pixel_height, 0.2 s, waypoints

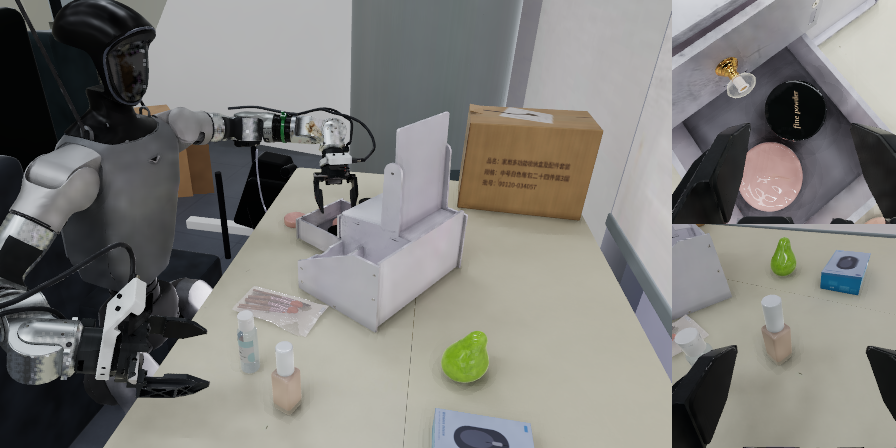R -162 423 446, 91 31 26, 25 7 -97, 80. L 5 483 958, 9 77 -63, -99 -1 -16, 62. Camera 566, 0 48 88, 100 0 0

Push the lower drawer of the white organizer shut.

L336205084497495499460
